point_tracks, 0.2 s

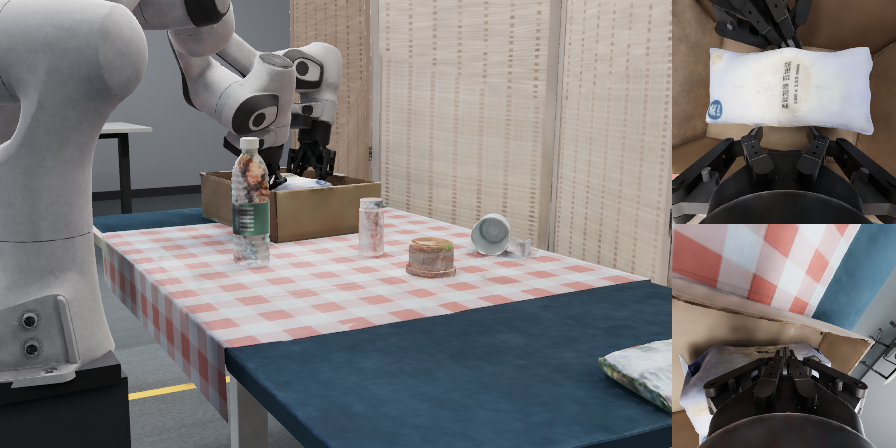R -167 -67 1672, -16 75 64, -73 -52 43, 1. L -67 -79 1754, -13 99 -3, -69 -7 72, 69. Camera 319, 0 -98 -19
0: (265.3, 148.8, 1.596)
1: (263.0, 196.0, 1.668)
2: (256.3, 191.1, 1.677)
10: (313.8, 137.7, 1.757)
11: (294.1, 188.6, 1.786)
12: (320.0, 190.2, 1.722)

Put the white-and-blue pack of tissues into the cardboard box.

0: (268.0, 150.6, 1.593)
1: (268.7, 195.7, 1.672)
2: (262.2, 191.1, 1.680)
10: (315.6, 142.2, 1.757)
11: (293.3, 192.3, 1.782)
12: (318.8, 194.4, 1.717)
